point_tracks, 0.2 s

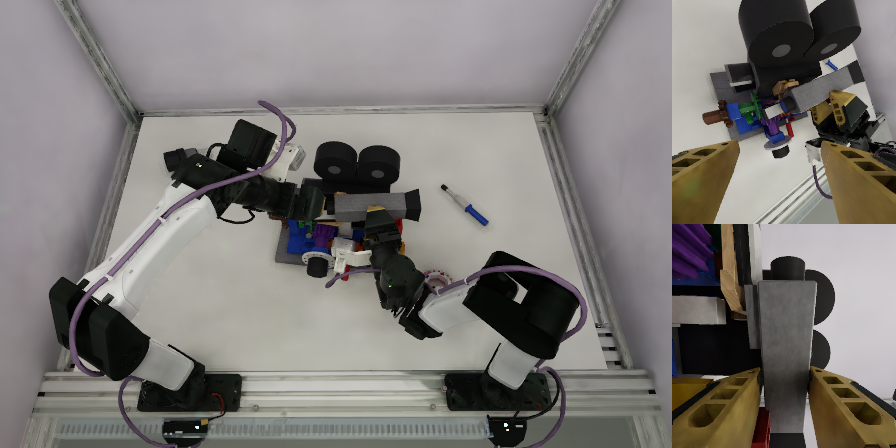R 75 -16 927, -19 -85 50, -3 -50 -86, 40. L -71 -39 863, 51 13 85, 83 17 -53, 80. Camera 966, -2 -49 -87
0: (387.7, 268.9, 0.868)
1: (372.6, 223.5, 0.953)
2: (373.6, 208.2, 0.901)
10: (256.6, 191.3, 0.761)
11: (319.9, 207.5, 0.837)
12: (278.2, 199.9, 0.890)

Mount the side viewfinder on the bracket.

0: (384.8, 269.6, 0.867)
1: (369.2, 219.2, 0.935)
2: (369.6, 214.2, 0.918)
10: (256.6, 191.3, 0.761)
11: (319.9, 207.6, 0.837)
12: (278.1, 200.0, 0.890)
